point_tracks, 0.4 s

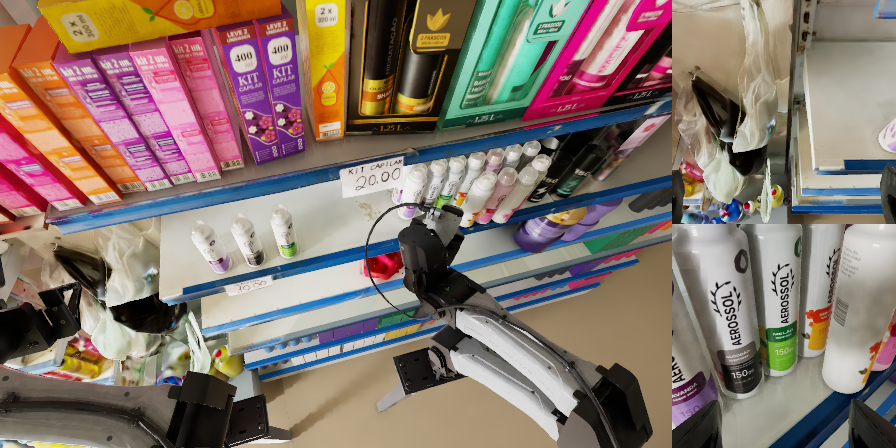R 229 -4 743, 41 -60 69, 91 36 -23, 63. L -426 106 472, -21 -36 91, 96 -23 13, 98. Camera 707, 0 -54 -84
0: (426.8, 258.4, 0.660)
1: (420.7, 215.8, 0.752)
2: (456.9, 228.9, 0.734)
10: (-31.5, 360.8, 0.363)
11: (79.8, 287.9, 0.480)
12: (-10.8, 309.5, 0.464)

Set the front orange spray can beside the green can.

0: (440.3, 253.6, 0.666)
1: (434.3, 212.7, 0.759)
2: (470.4, 226.5, 0.739)
10: (-31.8, 360.7, 0.363)
11: (79.6, 287.8, 0.480)
12: (-11.0, 309.3, 0.464)
